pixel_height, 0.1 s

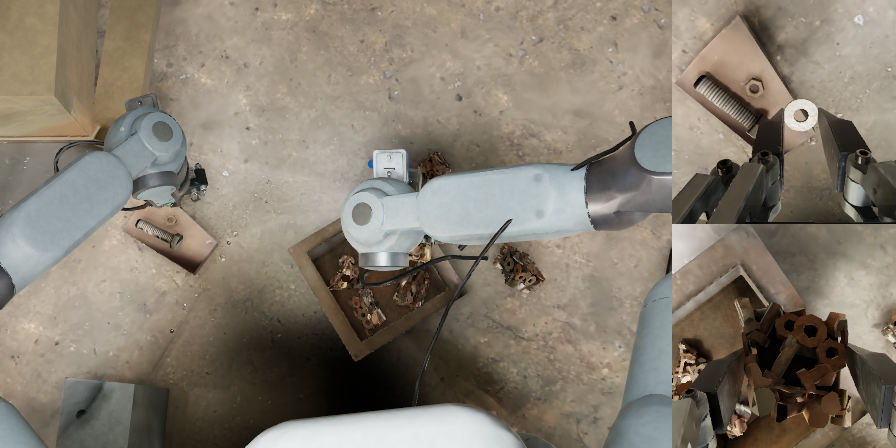R 114 1316 272, 21 97 13, 98 -21 -3, 62. L -226 1347 332, 1 100 2, 96 -1 27, 22. Camera 1450, 0 98 21, 100 0 0

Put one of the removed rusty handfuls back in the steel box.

R391248127502498496459 L163201088499501502478
